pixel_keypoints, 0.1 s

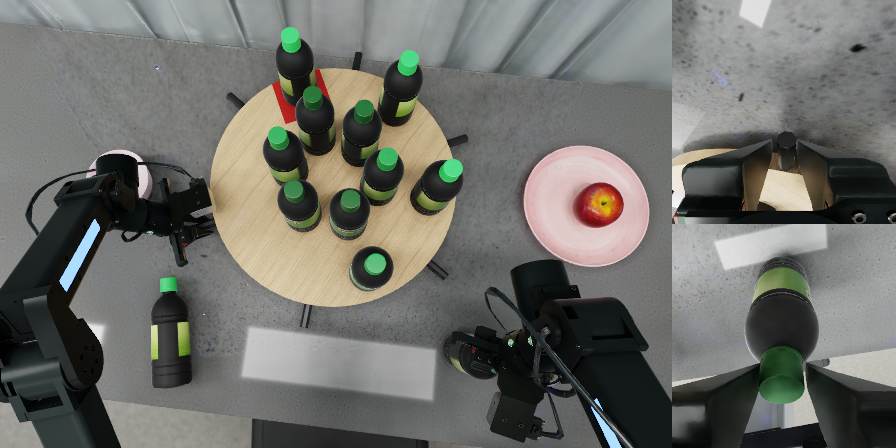R 232 207 648, -8 44 90, 95 31 -7, 32. L -247 6 838, 53 14 84, -32 -88 35, 23. Camera 853, -1 -18 -98

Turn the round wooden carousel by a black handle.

R695685500650702499662709502 L317492503371496500374516506
